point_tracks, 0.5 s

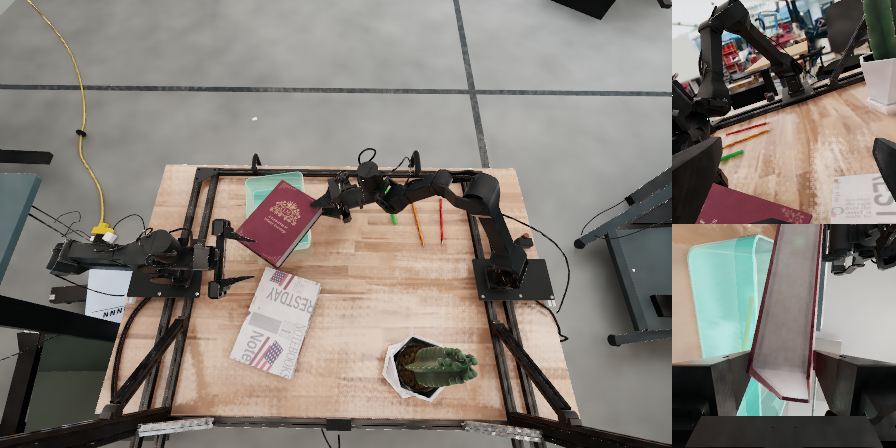R -57 -45 927, -96 25 13, -22 -38 -90, 46. L -207 85 754, 100 2 2, -2 99 -10, 80. Camera 916, 0 -43 -90
0: (355.7, 198.2, 0.912)
1: (319.7, 213.4, 0.956)
2: (313.6, 204.0, 0.898)
10: (200.7, 257.8, 0.752)
11: (249.5, 279.8, 0.749)
12: (251.6, 238.4, 0.759)

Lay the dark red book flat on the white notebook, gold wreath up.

0: (366.2, 195.2, 0.895)
1: (325.2, 203.4, 0.899)
2: (324.7, 199.8, 0.881)
10: (200.7, 257.8, 0.753)
11: (249.6, 279.8, 0.750)
12: (251.7, 238.3, 0.760)
